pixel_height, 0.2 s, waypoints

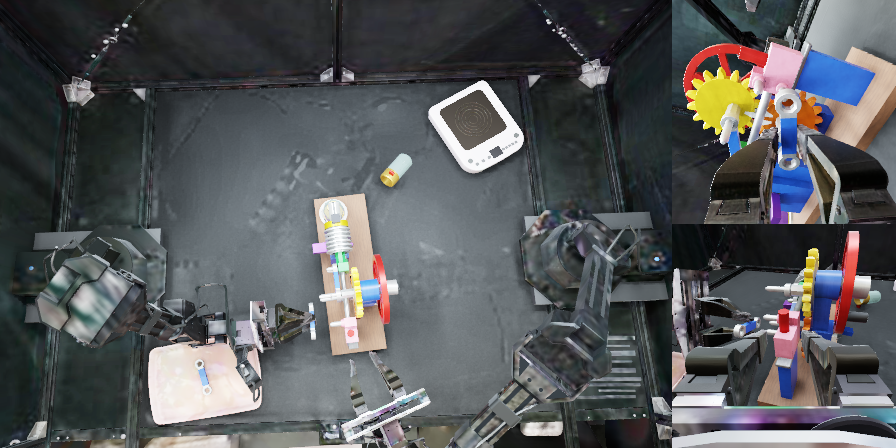R 47 900 -28, -39 22 90, 92 5 39, 29. L -53 953 43, 100 2 9, 1 94 -35, 11. Camera 1053, 0 97 23, 100 0 0

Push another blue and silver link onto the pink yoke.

R363362153500500500501 L309316096501497497489
